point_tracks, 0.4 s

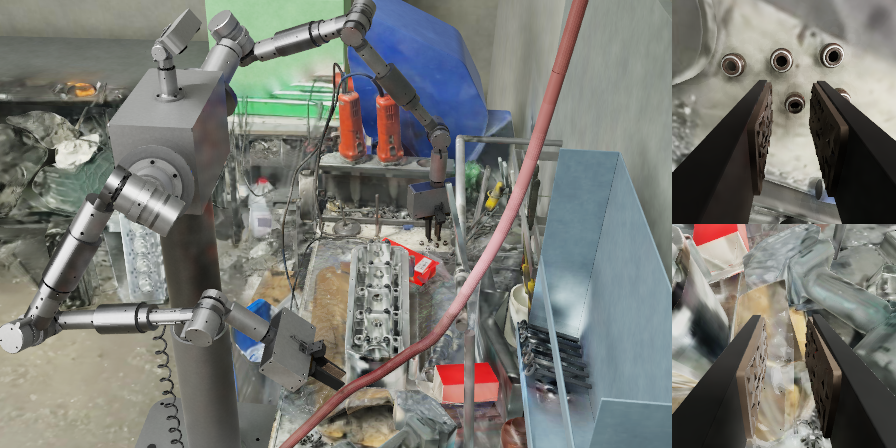R 1 308 1577, 78 55 30, -10 58 -81, 19. L 270 27 2208, 0 82 57, -95 17 -25, 19. Camera 1301, 0 -83 -56
0: (288.5, 348.2, 1.542)
1: (337.5, 371.2, 1.593)
2: (335.6, 385.7, 1.562)
10: (435.8, 197.4, 2.140)
11: (426.3, 234.9, 2.203)
12: (439.1, 232.5, 2.213)

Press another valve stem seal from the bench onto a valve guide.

0: (288.4, 348.3, 1.542)
1: (337.5, 371.3, 1.593)
2: (335.5, 385.9, 1.561)
10: (434.7, 198.4, 2.143)
11: (425.2, 235.9, 2.206)
12: (438.0, 233.6, 2.216)
